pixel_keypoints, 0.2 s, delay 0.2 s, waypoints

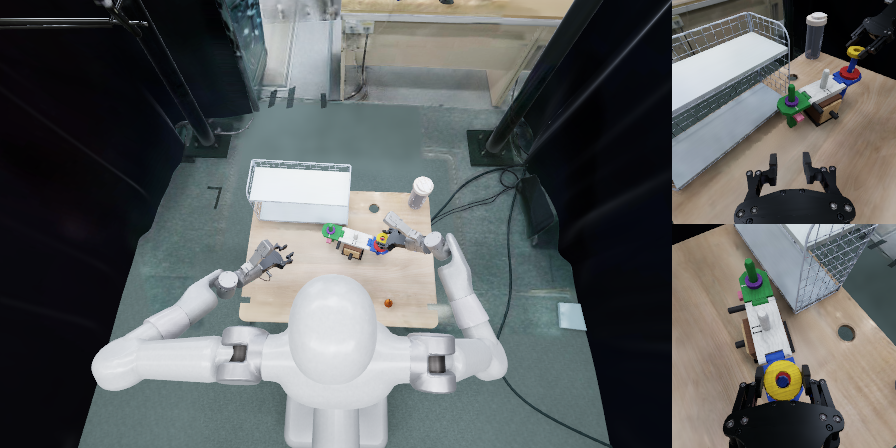R 179 53 1301, -59 -8 81, 53 -79 31, 46. L -181 101 1257, 65 -38 66, 68 67 -28, 31. Camera 1415, -1 -38 -92

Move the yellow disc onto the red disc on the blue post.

R570527502545525508548518497 L425564500457550499446533501
